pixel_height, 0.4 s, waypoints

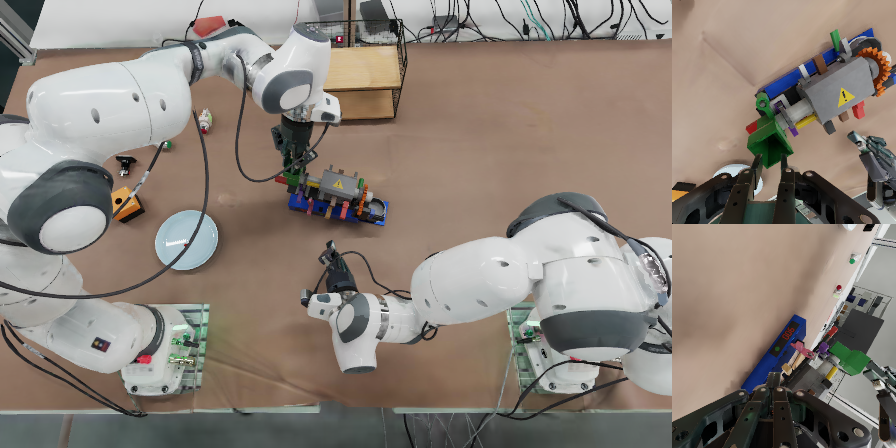R -32 969 278, -21 40 89, -52 -82 24, 0. L -133 837 453, -24 94 -26, 75 0 -66, 22. Camera 1055, -2 94 33, 100 2 0

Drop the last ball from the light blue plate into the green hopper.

R331246085500500500499 L285160250500499500501
